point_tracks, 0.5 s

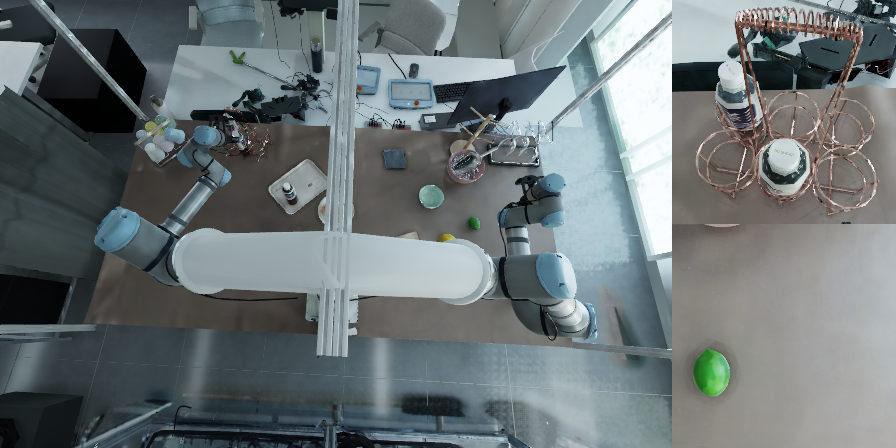R 854 -64 1426, 13 29 95, 98 -16 -9, 88. L -527 -420 1522, 2 -21 98, 100 5 -1, 59. Camera 1583, 1 -31 -95
0: (529.8, 201.0, 1.312)
1: (505.9, 212.2, 1.430)
2: (529.7, 208.5, 1.421)
10: (221.6, 138.5, 1.404)
11: (238.8, 140.6, 1.521)
12: (223.0, 139.8, 1.522)

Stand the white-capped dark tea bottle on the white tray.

10: (222.5, 135.9, 1.421)
11: (239.4, 138.2, 1.538)
12: (223.8, 137.4, 1.539)
